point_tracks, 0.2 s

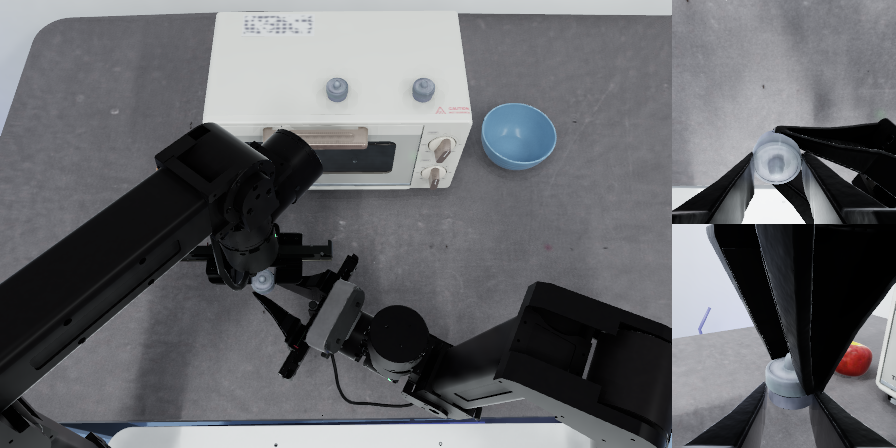R -85 80 679, -87 -43 23, 49 -79 37, 25. L -91 66 656, 0 44 90, 100 0 0, 29. Camera 779, -1 -44 -90
0: (352.6, 332.6, 0.651)
1: (259.1, 302.5, 0.670)
2: (278.4, 272.5, 0.687)
10: (247.4, 237.3, 0.549)
11: (282.0, 278.5, 0.656)
12: (241.6, 278.5, 0.656)

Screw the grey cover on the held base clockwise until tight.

0: (352.7, 332.7, 0.651)
1: (264.6, 294.1, 0.675)
2: (273.1, 280.9, 0.682)
10: (247.9, 238.5, 0.551)
11: (278.0, 279.3, 0.659)
12: (246.3, 279.4, 0.659)
